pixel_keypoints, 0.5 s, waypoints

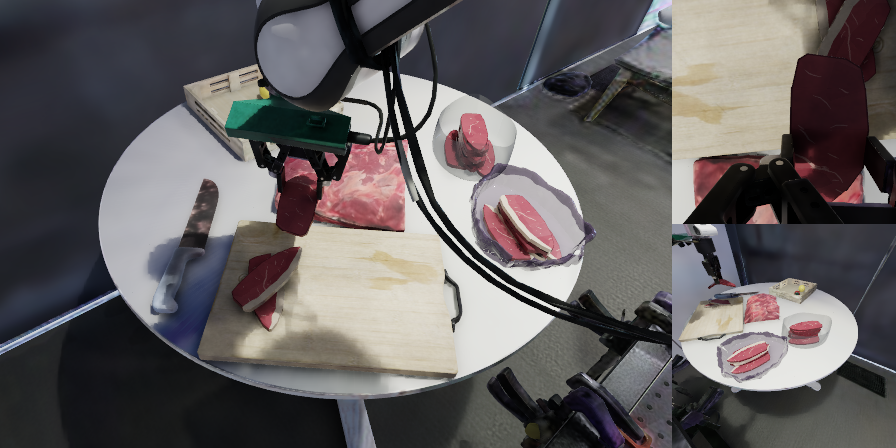R -52 -52 651, -5 70 72, -98 -17 10, 56. Camera 606, 3 -70 -71

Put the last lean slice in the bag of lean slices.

R570267659573369641547365635
